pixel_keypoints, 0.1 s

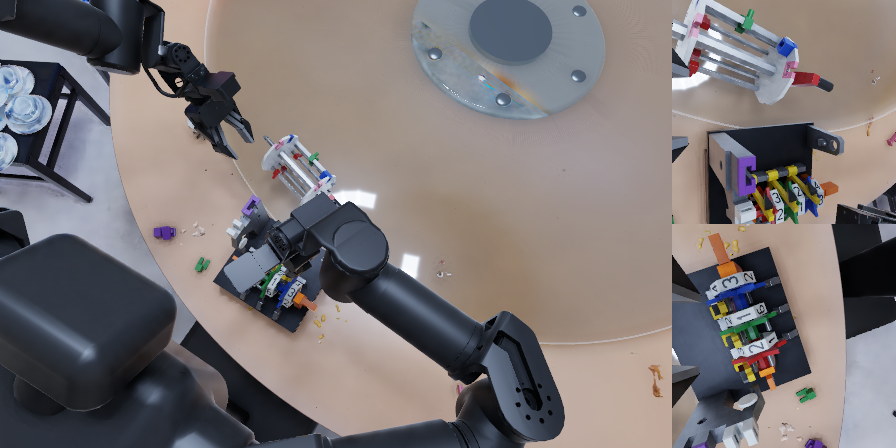R -102 63 788, -29 29 91, -59 -80 7, 49. L -203 -164 865, 43 63 64, -56 74 -36, 44. Camera 1010, 0 -30 -95

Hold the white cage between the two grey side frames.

R477523496470572494449521494 L385317516407403519429370518
